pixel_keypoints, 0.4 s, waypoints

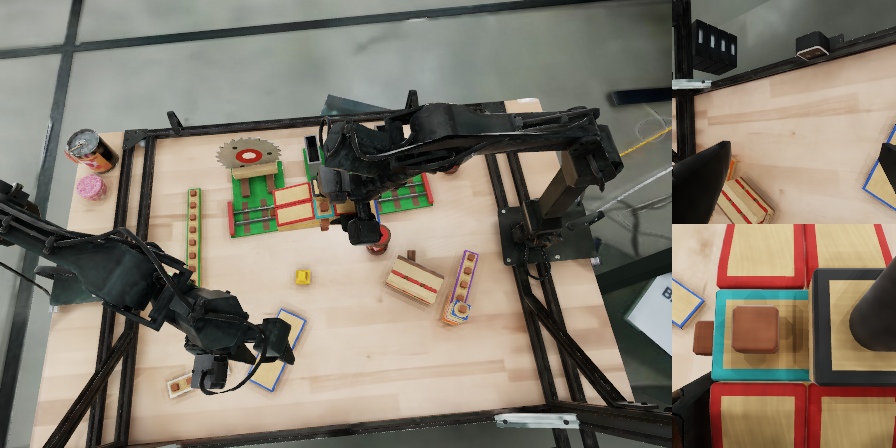R -5 -37 678, -53 28 80, -15 -96 23, 63. L -104 208 611, 54 61 58, -81 20 55, 79. Camera 890, -2 -36 -93

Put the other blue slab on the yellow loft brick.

R540429501499486508496451494 L401736590421732614465772621
